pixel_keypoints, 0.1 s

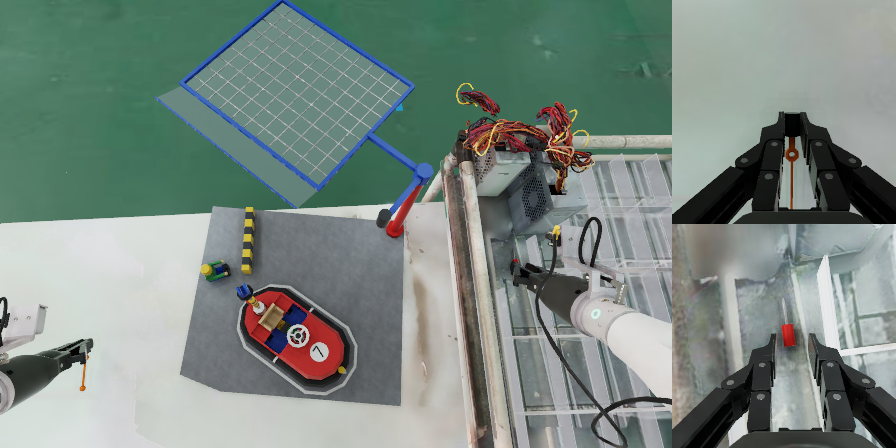R 370 87 811, 1 -16 99, 99 11 1, 26. L -506 243 818, -4 0 100, 99 -10 4, 13. Camera 918, 4 -34 -94

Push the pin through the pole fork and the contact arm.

R711589510671560508690563508 L211711500256679500246680500
